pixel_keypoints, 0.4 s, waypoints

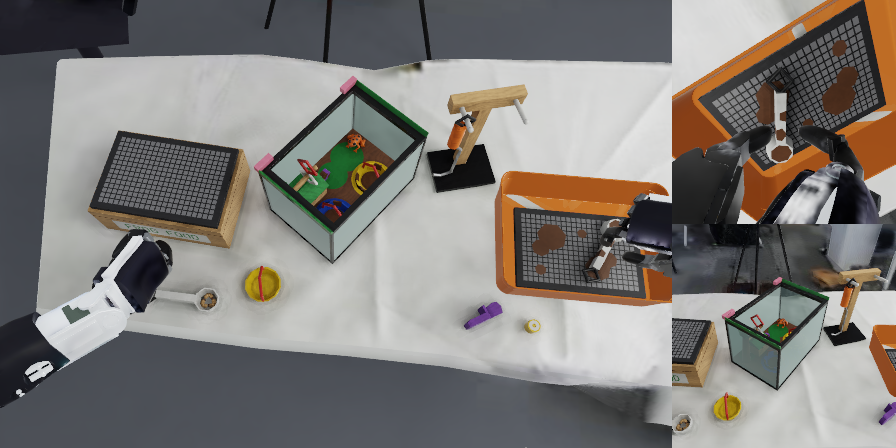R 409 38 741, -11 22 97, -82 -58 4, 24, tips 20 3 148, 13 50 146, 0 30 93, -13 21 91, -33 33 92. L -287 42 749, -20 -16 97, 91 -41 12, 50, tips 19 -3 149, 29 69 138, 28 31 78, 40 30 74, 52 31 72. Camera 770, 0 -37 -93

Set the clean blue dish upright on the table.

R842515500794554500765524500t500501500i500500500 L312579484369560483334591499t500500500i500500500
